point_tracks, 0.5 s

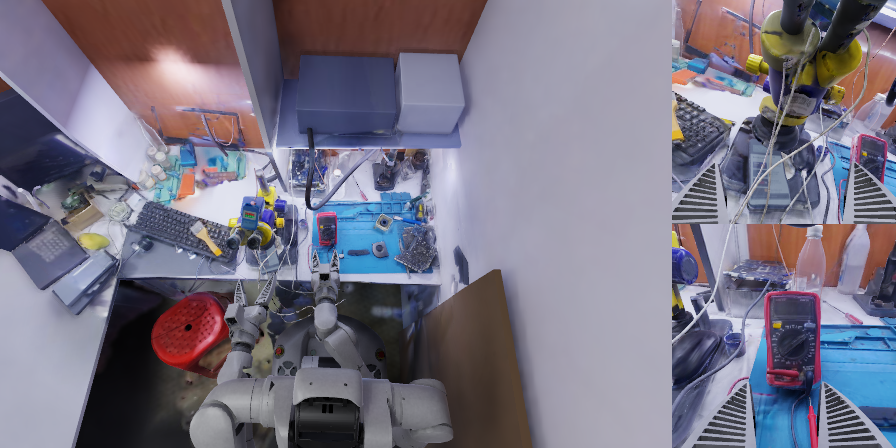R -41 115 1331, -3 -61 79, 100 -4 1, 65. L -270 191 1179, 2 -71 71, 95 -21 -24, 119. Camera 1338, 1 -40 -92
0: (325.5, 276.4, 1.236)
1: (314.4, 254.2, 1.330)
2: (336.3, 253.3, 1.331)
10: (250.3, 310.8, 1.094)
11: (275.5, 276.3, 1.162)
12: (239.4, 283.3, 1.196)

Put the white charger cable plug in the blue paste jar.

0: (318.5, 295.3, 1.221)
1: (310.1, 270.1, 1.315)
2: (332.2, 271.4, 1.314)
